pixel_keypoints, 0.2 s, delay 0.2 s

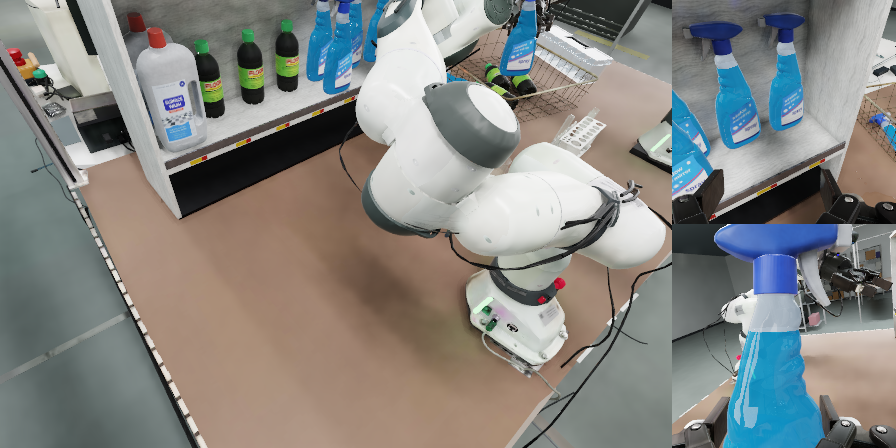R 570 -581 1141, -43 75 -50, -89 -27 37, 77. L 204 -497 978, -23 -32 92, 97 -11 21, 80. Camera 768, 9 -66 -75

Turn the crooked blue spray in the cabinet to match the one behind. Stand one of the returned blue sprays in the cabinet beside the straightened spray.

R684183478694209476674205455 L622194499619209499581207502
